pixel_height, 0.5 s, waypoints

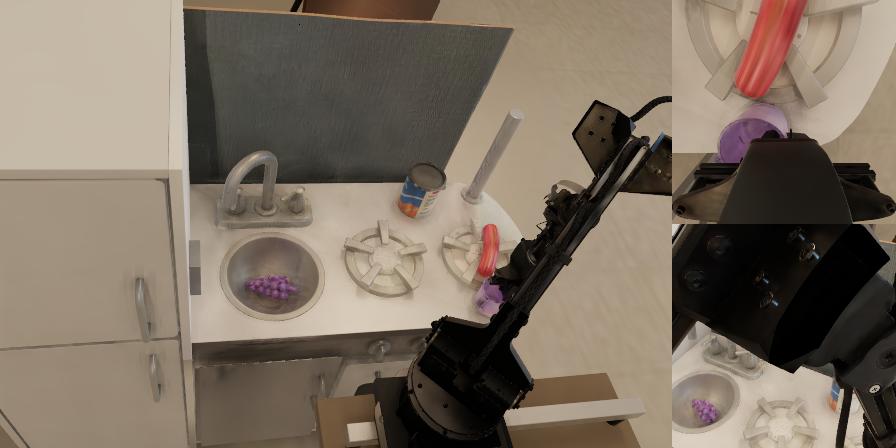R 401 723 474, -6 100 0, 99 6 11, 6. Camera 763, 14 78 62, 99 -17 0

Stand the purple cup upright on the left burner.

R511284070500499500494
